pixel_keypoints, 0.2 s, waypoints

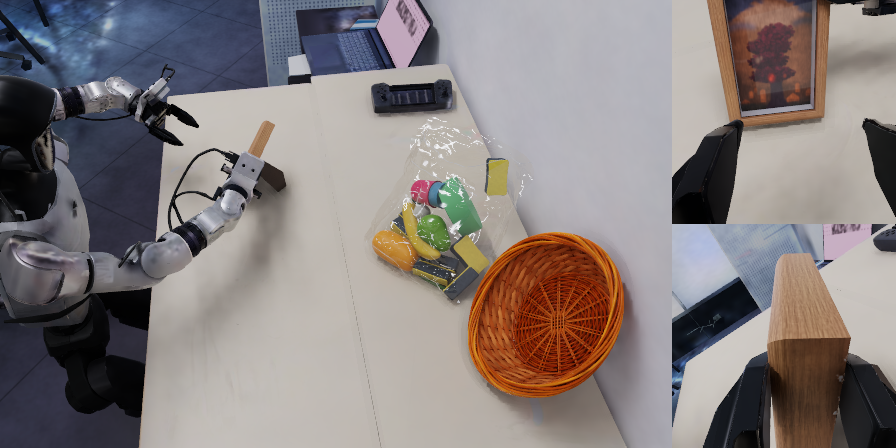R -181 -136 1274, 18 -69 71, 88 43 20, 28. L -333 -203 1328, 86 50 5, -36 68 -64, 63. Camera 979, -1 -68 -73

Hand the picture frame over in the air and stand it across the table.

R399466506413410509421416505 L305323500341382498362348501
